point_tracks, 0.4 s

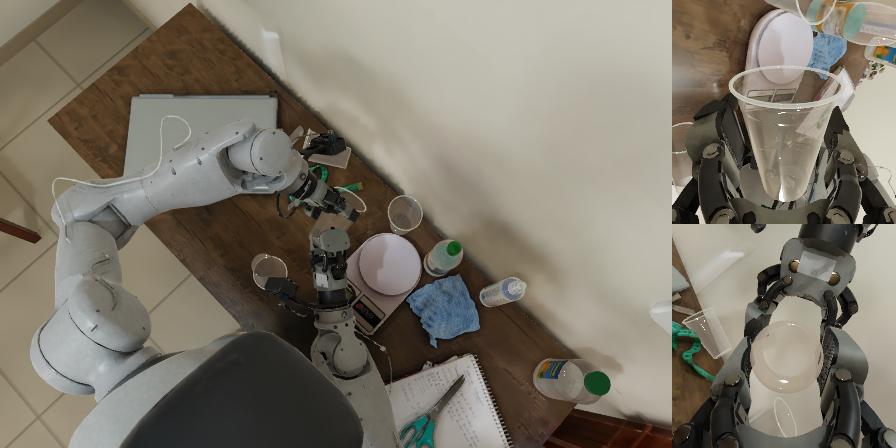R -24 15 1063, -13 -99 -3, 53 -4 -85, 58. L 7 -23 1084, 56 40 72, 73 18 -66, 70. Camera 1251, 0 -24 -97
0: (331.7, 292.1, 1.067)
1: (313.8, 232.4, 1.096)
2: (334.1, 231.1, 1.030)
10: (303.4, 185.1, 0.997)
11: (356.6, 216.2, 1.054)
12: (323.6, 208.9, 1.114)

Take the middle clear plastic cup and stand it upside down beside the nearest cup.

0: (331.7, 292.2, 1.067)
1: (316.1, 232.2, 1.089)
2: (331.7, 231.3, 1.038)
10: (303.3, 185.6, 0.998)
11: (361.5, 217.6, 1.047)
12: (318.8, 208.3, 1.124)
